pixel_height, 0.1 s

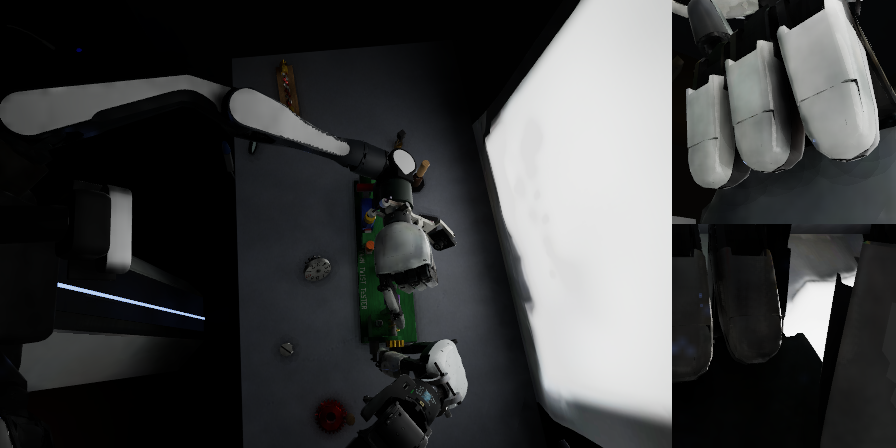R 109 747 -16, -46 68 58, -88 -43 -19, 31, tips 33 100 70, 35 43 75, 22 72 5, 35 72 -11, 50 70 -24. L 120 716 79, -34 73 -59, -5 -65 -76, 92, tips 28 -132 75, 33 -13 79, 19 -71 12, 34 -70 -2, 41 -78 -26. Camera 866, 0 96 29, 100 0 0

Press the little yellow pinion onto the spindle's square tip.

R396357121501501501507t500500500i500500500 L402297149501500501502t500500500i500499500
